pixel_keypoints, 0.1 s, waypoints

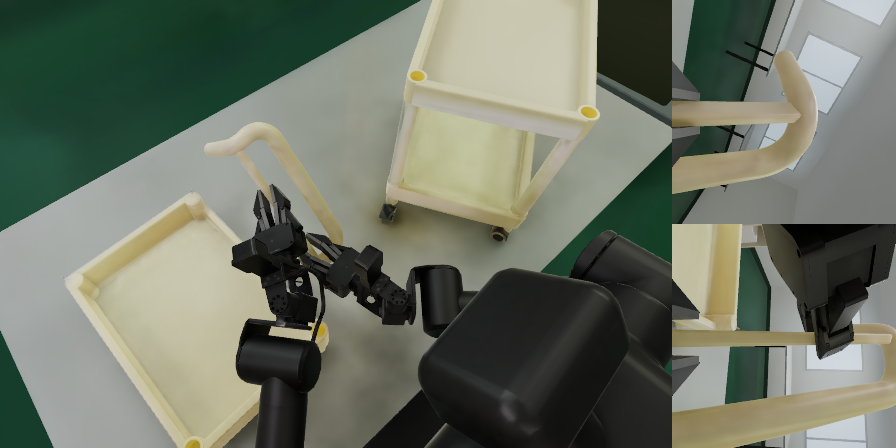R -59 45 860, -80 -50 33, 60 -69 40, 28. L -121 -50 786, -24 -88 41, 89 -37 -27, 19. Camera 980, 0 -51 -86

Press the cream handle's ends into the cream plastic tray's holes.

R519582500462548499479519502 L447548501439456503429462497
